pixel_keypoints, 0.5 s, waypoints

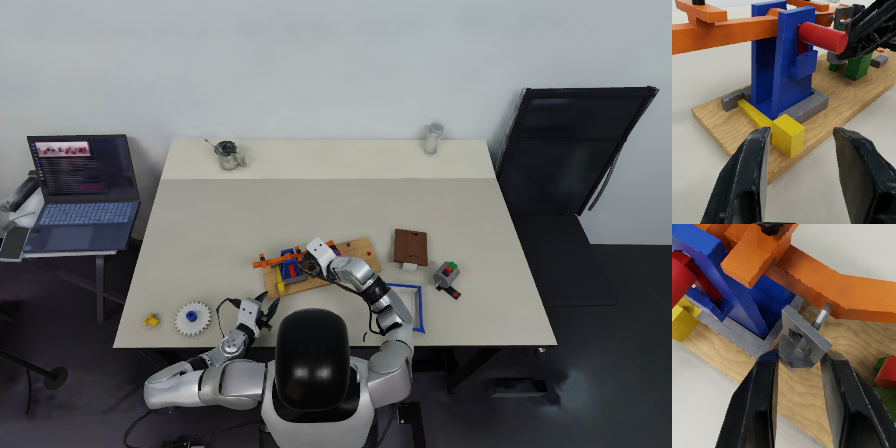R -63 120 1123, -54 4 84, 65 -61 45, 21. L -175 198 1064, 46 -60 65, 88 40 -25, 33. Camera 1068, 2 -57 -82

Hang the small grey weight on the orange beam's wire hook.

R501566508476566511481560503 L409661500445617499426602501
